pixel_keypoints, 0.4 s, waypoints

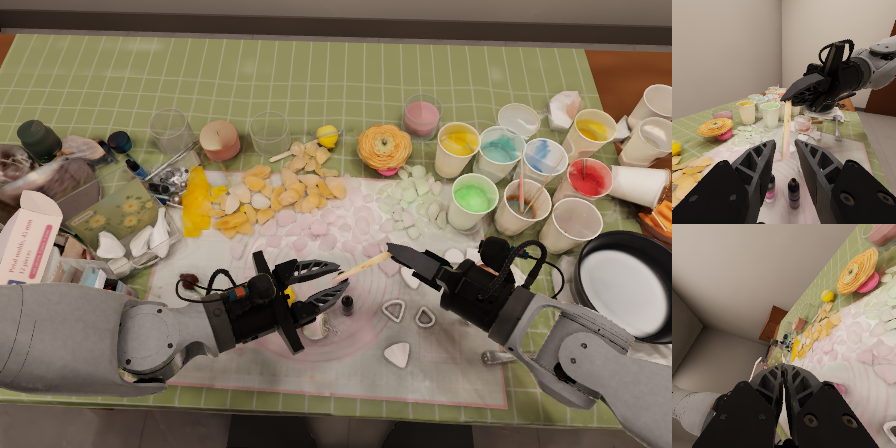R 81 40 622, -77 -46 44, 37 24 90, 1. L 0 78 638, 89 -28 37, 42 82 -39, 22. Camera 748, 0 -44 -90

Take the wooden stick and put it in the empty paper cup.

R636611500557541504560544497 L421625501507603498493561501
